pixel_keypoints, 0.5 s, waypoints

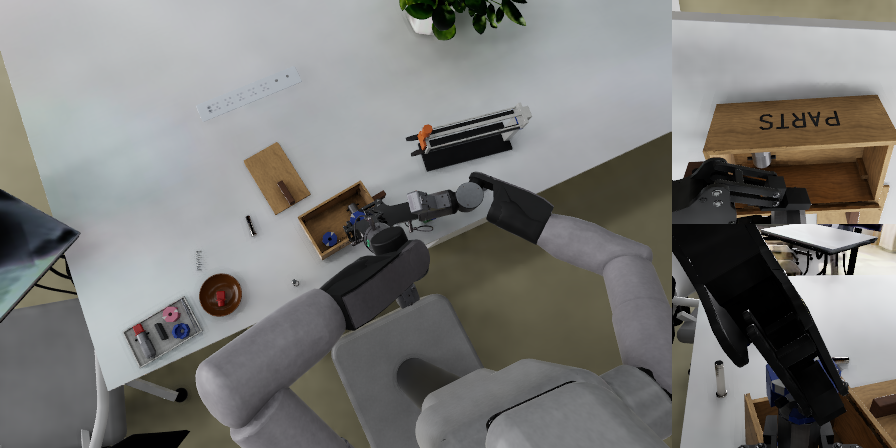R 52 0 1009, -96 24 13, -21 -96 18, 25. L 51 -8 959, -22 -24 95, -88 46 -9, 37. Camera 1120, 0 -22 -98

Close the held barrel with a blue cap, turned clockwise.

R571482498523511498520490495 L534519504512499506532491503
